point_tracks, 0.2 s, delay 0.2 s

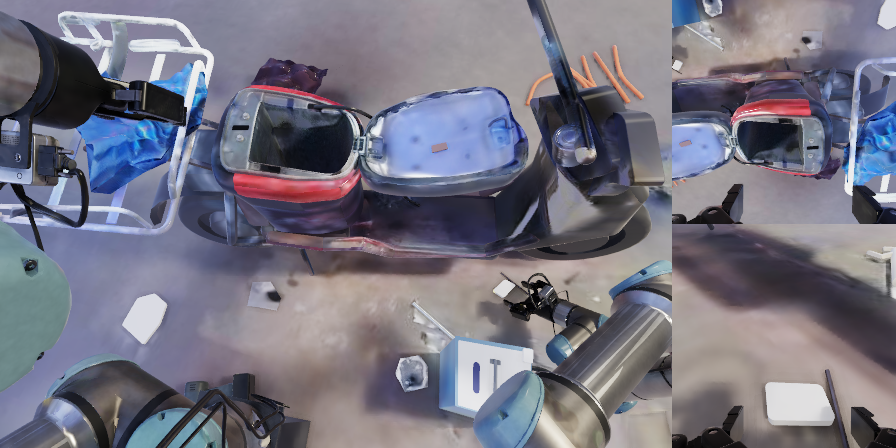R 593 230 1344, -43 -19 88, 74 -63 23, 88. L -221 -130 474, 18 -6 98, -98 -12 17, 87. Camera 1397, -9 -43 -90
0: (545.1, 305.8, 1.238)
1: (502.8, 303.5, 1.332)
2: (523.5, 282.0, 1.357)
10: (62.2, 86.1, 0.356)
11: (108.1, 110.5, 0.483)
12: (190.1, 117.4, 0.465)

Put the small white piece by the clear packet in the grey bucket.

0: (526.9, 292.0, 1.273)
1: (486.5, 289.8, 1.364)
2: (506.9, 269.1, 1.389)
